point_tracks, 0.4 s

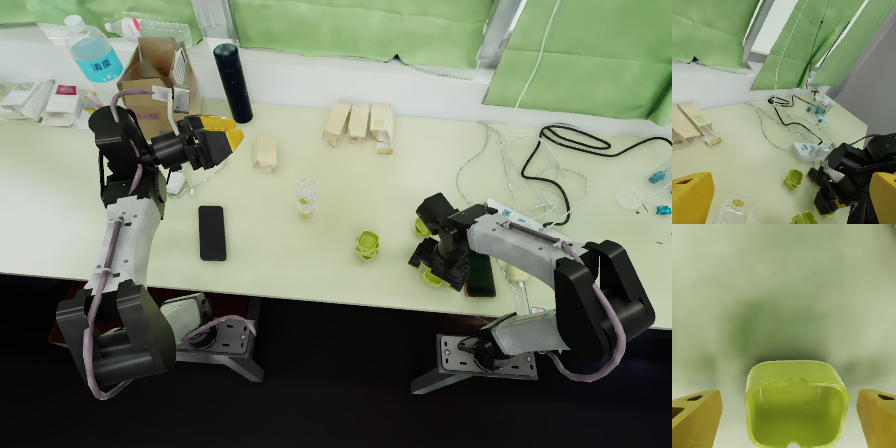R 231 117 886, -2 48 88, 85 48 -24, 70. L -186 -169 676, 90 -37 22, 38 43 -82, 79. Camera 852, 2 -48 -88
0: (448.5, 252.8, 0.781)
1: (416.9, 264.1, 0.897)
2: (451.5, 283.5, 0.875)
10: (165.2, 151.5, 0.649)
11: (236.8, 136.4, 0.636)
12: (228.2, 123.7, 0.716)

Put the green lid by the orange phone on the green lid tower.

0: (449.0, 253.2, 0.786)
1: (418.0, 265.7, 0.901)
2: (452.3, 284.4, 0.879)
